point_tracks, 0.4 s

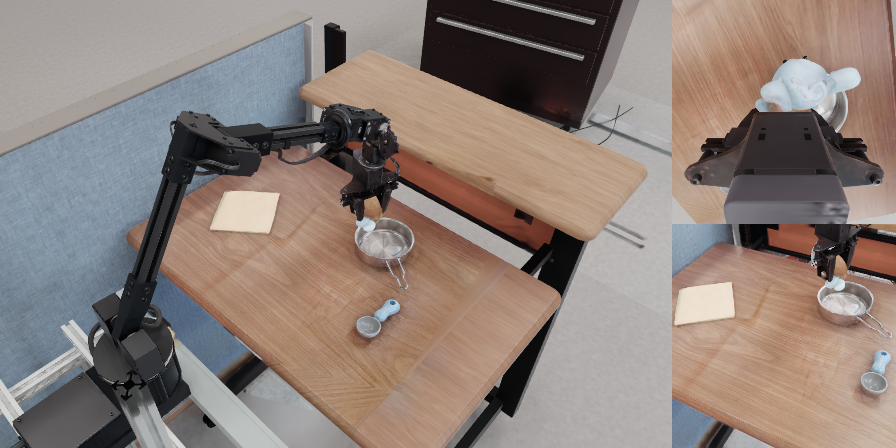R 52 -25 946, -2 72 69, 88 -31 35, 33. Camera 729, 0 -72 -69
0: (373.4, 147.0, 0.863)
1: (354.2, 213.3, 0.936)
2: (382.7, 203.4, 0.955)

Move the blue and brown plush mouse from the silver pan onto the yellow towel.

0: (335.3, 139.9, 0.875)
1: (322.3, 205.2, 0.950)
2: (347.2, 196.1, 0.967)
